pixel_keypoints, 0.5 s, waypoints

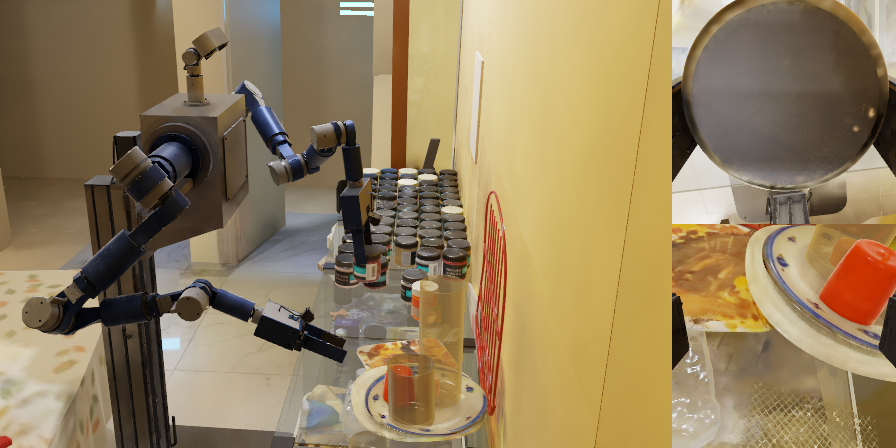R 5 255 1501, 92 39 4, 1 8 -100, 86. L 69 72 1798, 13 94 31, -23 33 -91, 68. Camera 836, 0 -94 -34

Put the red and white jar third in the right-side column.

R449652500502676500503696500 L554445581563515591552501578
